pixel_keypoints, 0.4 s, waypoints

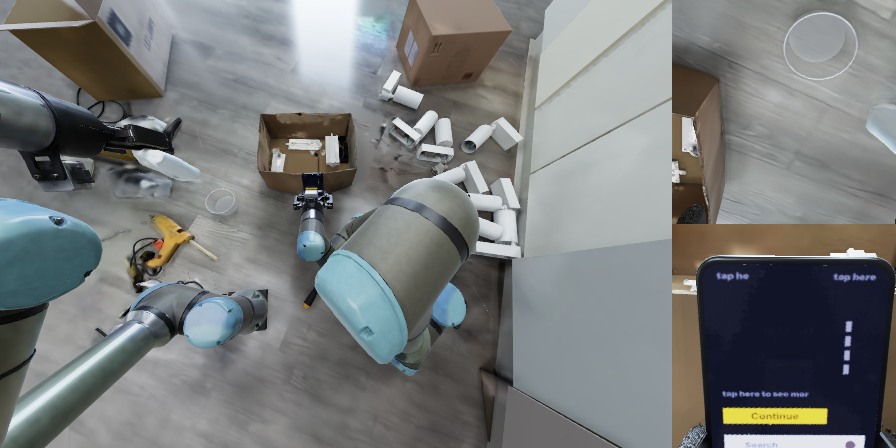R -87 -126 752, -6 -64 77, 100 -3 5, 78. L -395 -159 397, -8 -18 98, -99 7 -7, 87. Camera 771, 4 -29 -96

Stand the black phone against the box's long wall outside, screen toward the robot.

R477478507471452508485452506 L241362500284389499342386501
